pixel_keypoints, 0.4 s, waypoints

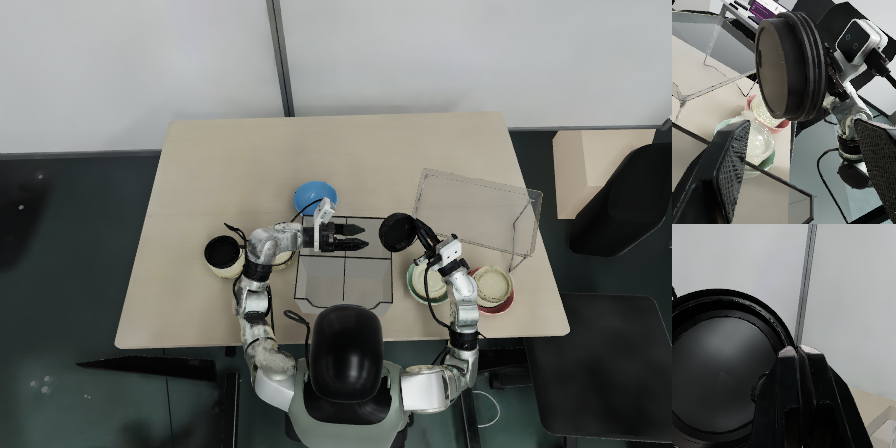R 182 0 925, -55 -82 15, 84 -52 16, 1. L 58 28 915, 100 -1 7, 7 45 -89, 59. Camera 1078, -1 -50 -86

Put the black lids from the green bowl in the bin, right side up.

R609567501575503502581498500 L473518495530530497525505491
